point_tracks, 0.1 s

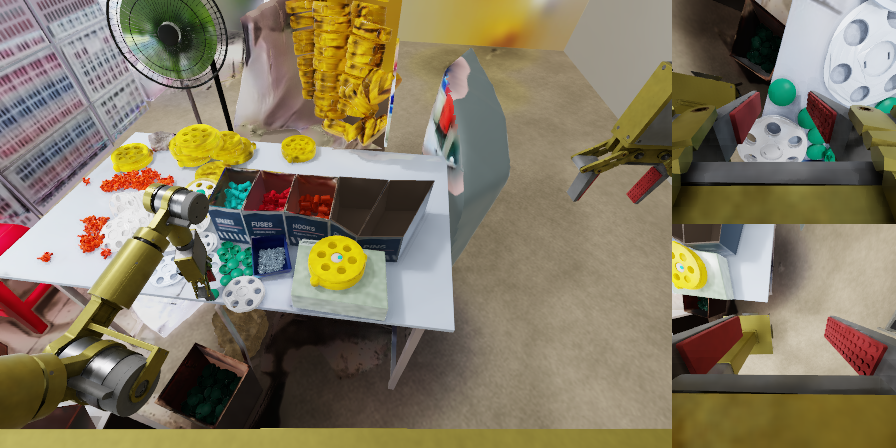R 422 -41 509, -2 66 75, 100 4 -2, 83. L -351 179 895, 0 66 75, -20 -74 65, 51. Base. Camera 831, 1 -66 -75
0: (659.6, 131.9, 0.419)
1: (568.6, 197.0, 0.509)
2: (634.2, 199.6, 0.508)
10: (196.3, 263.5, 0.805)
11: (211.1, 277.1, 0.918)
12: (209.7, 299.1, 0.872)
base: (0.000, 0.000, 0.000)

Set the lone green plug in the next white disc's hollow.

0: (659.7, 131.9, 0.419)
1: (568.7, 197.0, 0.509)
2: (634.3, 199.7, 0.508)
10: (197.3, 266.5, 0.813)
11: (212.3, 279.1, 0.927)
12: (210.8, 301.6, 0.881)
